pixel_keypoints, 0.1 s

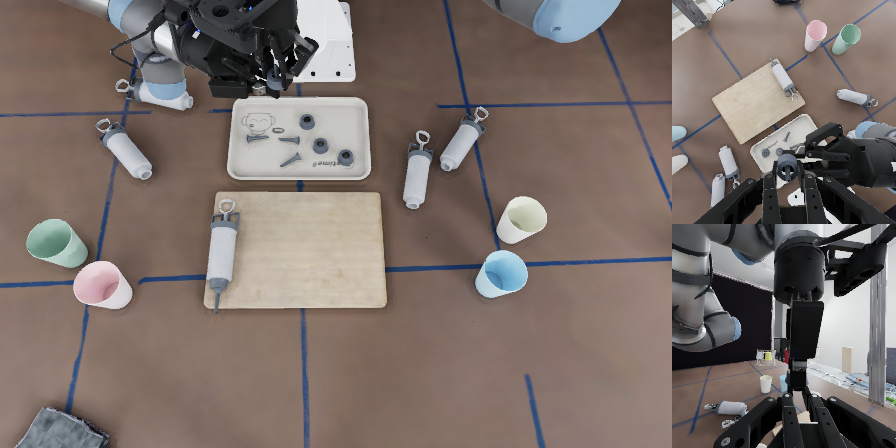R -95 -219 688, 85 50 -20, -53 75 -39, 19. L -90 -230 664, -3 41 91, -85 -49 19, 32. Camera 809, 4 -41 -91

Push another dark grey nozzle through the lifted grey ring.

R382248500445290495438301505 L434177500425264502459292498
